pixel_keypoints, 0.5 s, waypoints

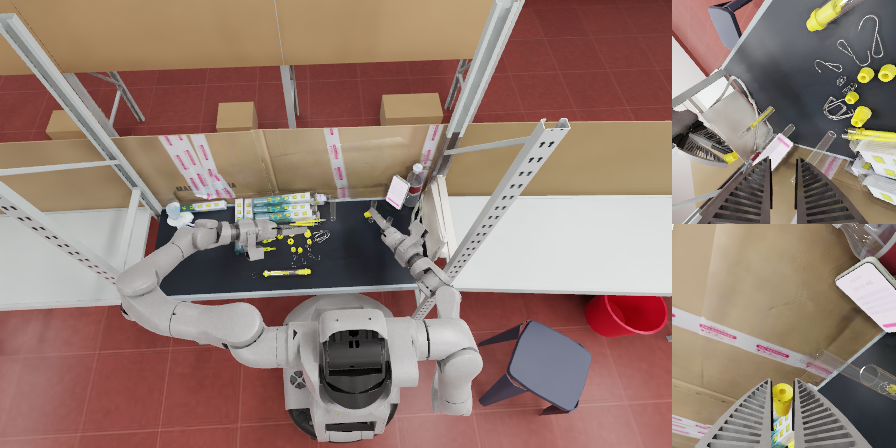R 136 -38 1428, -48 -63 62, 53 35 77, 22. L -125 17 1437, 83 -5 55, -55 -16 82, 26. Camera 1453, 0 -46 -89

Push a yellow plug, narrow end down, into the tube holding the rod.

R570514497552483515559487504 L433507508455510518463520518
